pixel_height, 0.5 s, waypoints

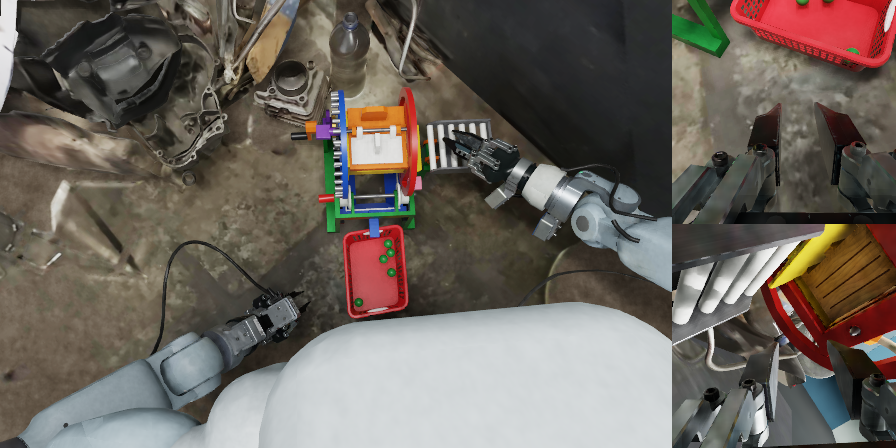R 215 935 371, -77 24 59, -62 -49 -62, 34. L -65 1084 88, 54 73 42, 51 11 -85, 22. Camera 1194, 0 98 22, 100 0 0

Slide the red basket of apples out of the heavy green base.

done
